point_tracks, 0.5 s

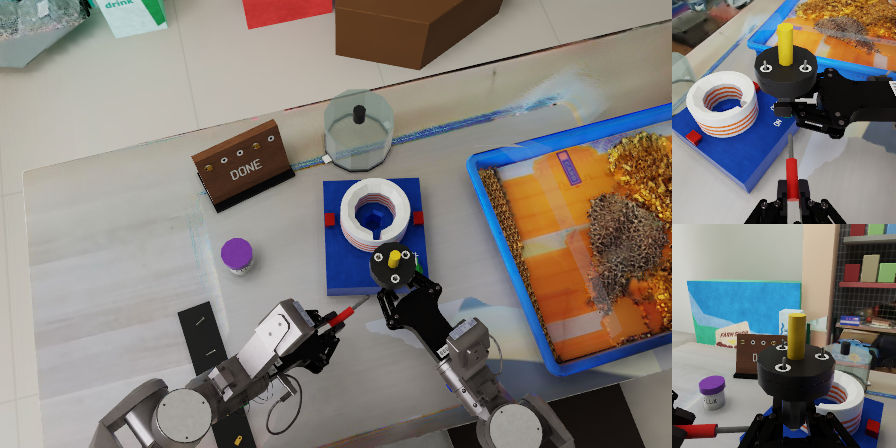R 74 70 874, -59 -76 29, 81 -55 22, 20. L -3 137 859, 69 -31 65, 60 75 -28, 10. Camera 985, 0 -36 -93
0: (442.8, 343.2, 0.839)
1: (377.1, 282.0, 0.869)
2: (399.5, 266.0, 0.878)
10: (267.1, 362.9, 0.781)
11: (340.1, 331.9, 0.855)
12: (327.0, 314.6, 0.863)

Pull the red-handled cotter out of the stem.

0: (442.8, 343.2, 0.839)
1: (382.8, 278.0, 0.871)
2: (394.0, 270.0, 0.876)
10: (305.1, 374.3, 0.835)
11: (365.6, 343.3, 0.916)
12: (357.1, 332.6, 0.922)
